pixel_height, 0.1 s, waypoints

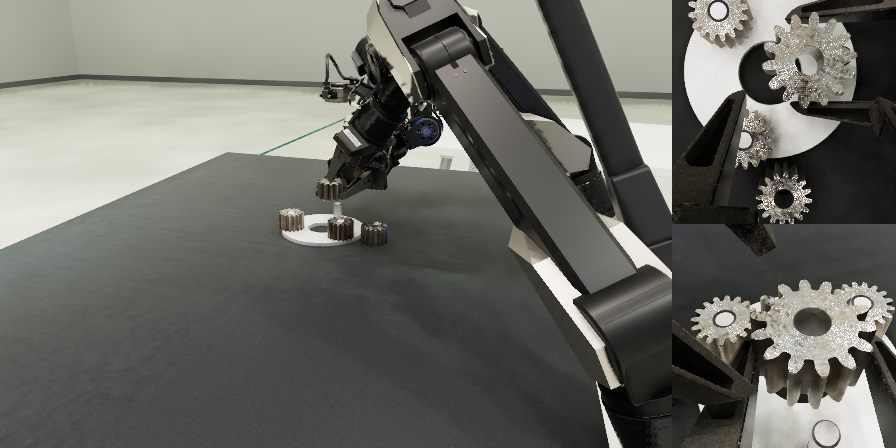R -5 269 913, -58 22 -79, -81 0 59, 50. L 13 227 894, -47 79 39, 64 0 77, 66. Camera 332, 0 34 94, 100 0 0

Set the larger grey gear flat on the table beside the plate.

R333191065500500500458 L339175096501501500501
